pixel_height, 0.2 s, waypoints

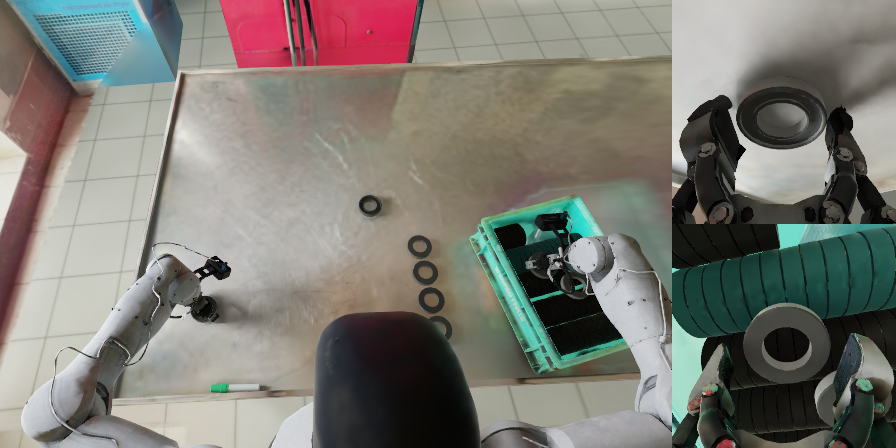R 561 994 407, -3 95 31, 99 0 10, 93. L -382 1084 310, 0 100 0, 78 0 -63, 77. Camera 1096, -1 88 47, 100 1 0

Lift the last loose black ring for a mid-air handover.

R544264102500500500502 L204309012500500500483
